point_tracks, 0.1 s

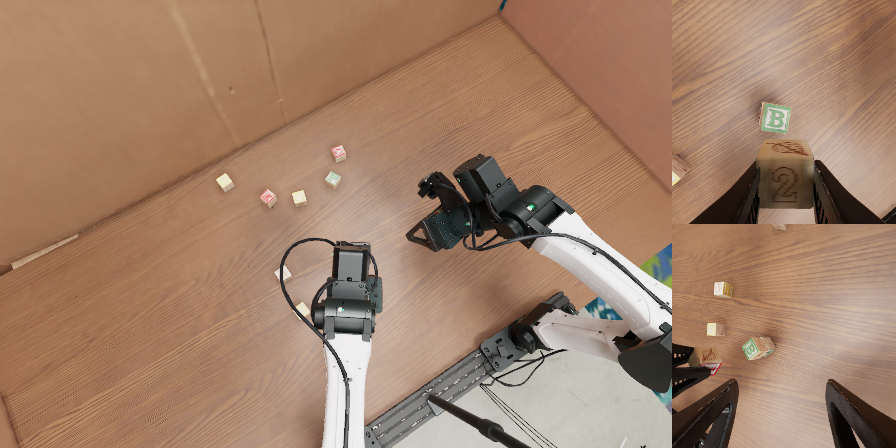R 169 13 796, -60 20 77, 66 -43 62, 57. L 49 128 813, 18 -3 98, 98 -2 -18, 29. Camera 958, 0 -30 -95
0: (471.8, 217.8, 0.703)
1: (409.7, 239.2, 0.772)
2: (429.7, 222.6, 0.820)
10: (351.5, 299.4, 0.695)
11: (371.7, 286.6, 0.809)
12: (347.9, 286.3, 0.818)

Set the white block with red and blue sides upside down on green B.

0: (481.5, 226.3, 0.703)
1: (426.1, 247.1, 0.792)
2: (441.1, 217.8, 0.821)
10: (358.7, 290.8, 0.709)
11: (367.8, 286.3, 0.827)
12: (350.1, 282.6, 0.830)
